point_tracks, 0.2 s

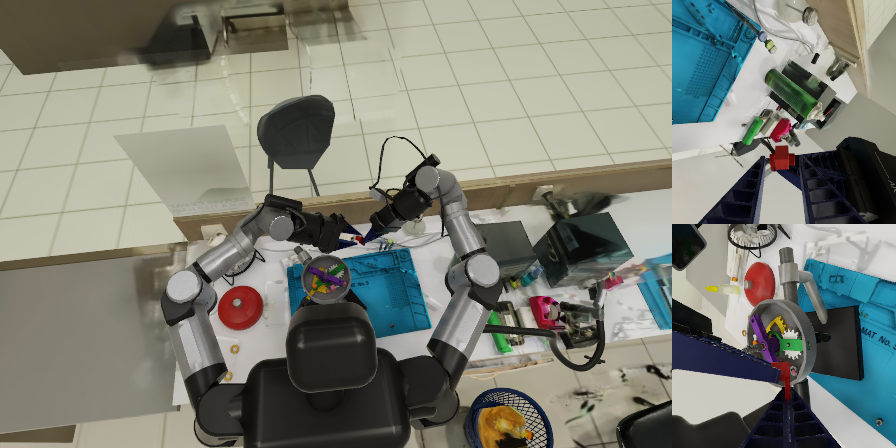R 86 51 1136, -67 52 53, 63 3 77, 4. L 61 43 1138, 79 15 60, 38 -88 -28, 30. Camera 1323, -2 -51 -86
0: (394.7, 220.1, 1.072)
1: (362.2, 240.9, 1.127)
2: (366.8, 240.9, 1.145)
10: (324.1, 232.9, 1.067)
11: (359.7, 231.1, 1.131)
12: (353.1, 245.5, 1.145)

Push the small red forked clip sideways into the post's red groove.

0: (394.7, 220.0, 1.072)
1: (362.6, 240.9, 1.128)
2: (366.4, 240.8, 1.144)
10: (323.9, 232.7, 1.068)
11: (358.9, 231.5, 1.133)
12: (353.0, 244.4, 1.146)
